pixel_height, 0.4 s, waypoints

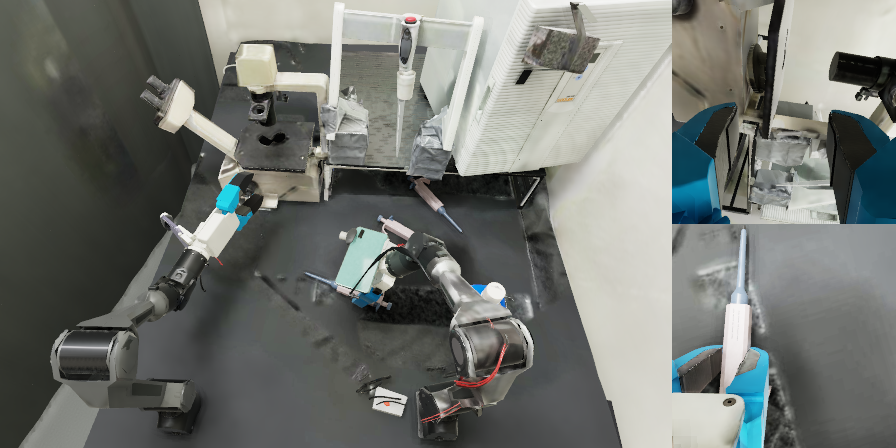R 90 976 438, -34 93 14, 39 0 92, 29. L -187 791 641, 38 4 92, -16 -98 11, 70. Camera 992, 2 83 56, 100 -3 0

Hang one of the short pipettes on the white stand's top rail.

R364292037499499498471 L270194200458516418477
